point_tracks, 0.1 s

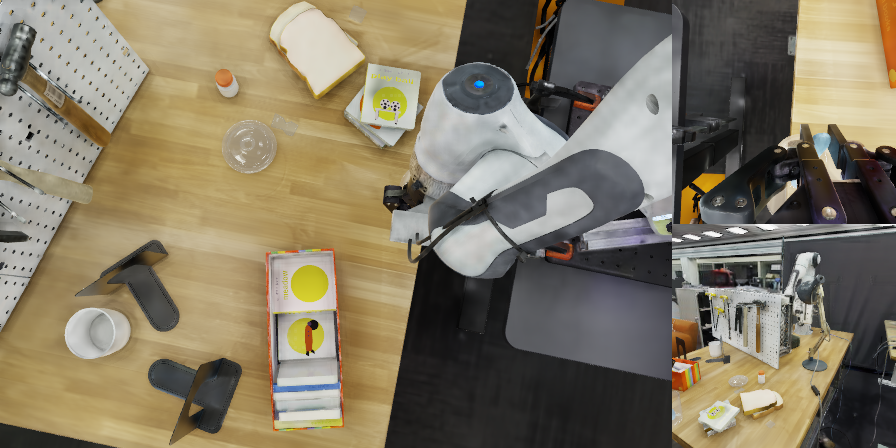R 128 0 946, -4 41 91, -99 -14 2, 19. Camera 1063, 0 -13 -99
0: (436.9, 187.2, 0.837)
1: (435.1, 226.2, 0.946)
2: (409.1, 222.4, 0.947)

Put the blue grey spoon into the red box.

0: (445.2, 203.6, 0.761)
1: (435.6, 233.0, 0.876)
2: (421.1, 230.3, 0.876)
